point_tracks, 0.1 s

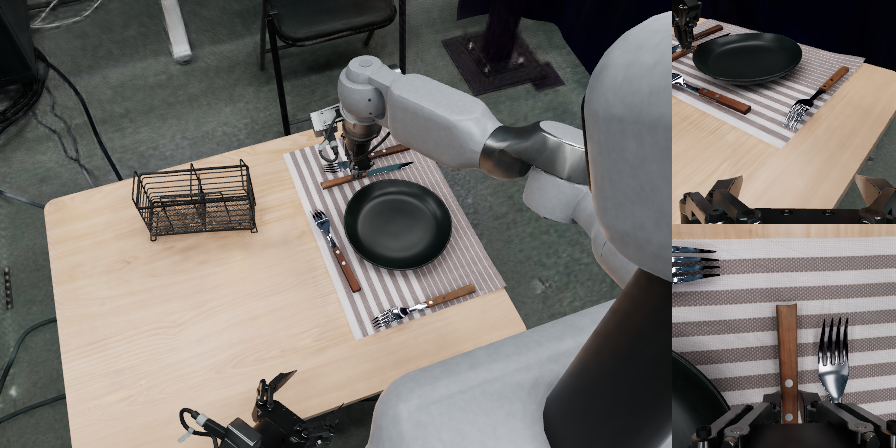R 38 -101 1275, -3 42 91, -29 -87 39, 13. L -28 255 948, 49 -29 82, 81 49 -32, 88. Camera 1036, -1 -54 -84
0: (358.0, 144.8, 1.166)
1: (356.6, 182.4, 1.268)
2: (351.8, 169.0, 1.281)
10: (272.9, 432.7, 0.849)
11: (346.1, 409.2, 0.931)
12: (290.1, 369.4, 0.965)

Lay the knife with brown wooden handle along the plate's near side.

0: (357.7, 139.3, 1.152)
1: (355.3, 175.3, 1.256)
2: (352.3, 167.1, 1.264)
10: (272.9, 432.7, 0.849)
11: (346.1, 409.0, 0.931)
12: (290.0, 369.3, 0.965)
